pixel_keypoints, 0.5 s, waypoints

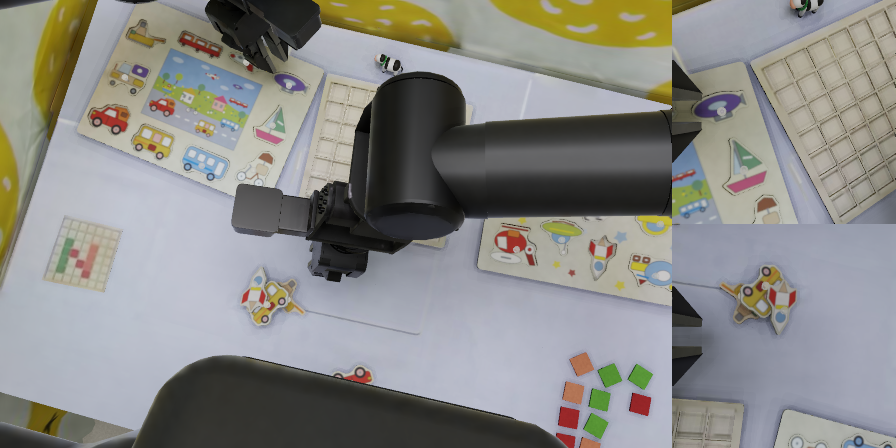R -19 42 740, -26 26 93, 9 -95 30, 16. L -89 -230 789, 21 33 92, -65 75 -12, 17. Camera 821, 0 -16 -99

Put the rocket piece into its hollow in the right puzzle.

R467567547439612534440569535 L404160500426266500446234500
